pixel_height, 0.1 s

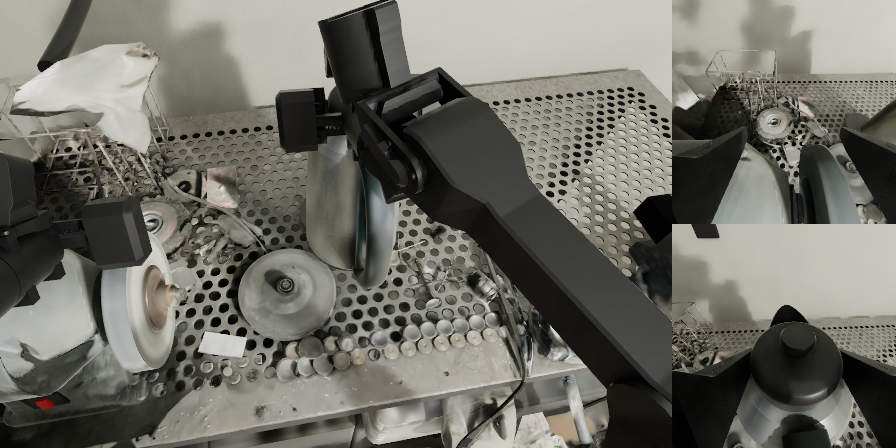R 28 331 405, -10 49 87, 99 0 12, 70. L -271 352 253, -11 56 82, 99 -1 14, 86. Camera 666, 1 82 57, 100 -1 0

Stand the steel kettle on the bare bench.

R357103338501500501460
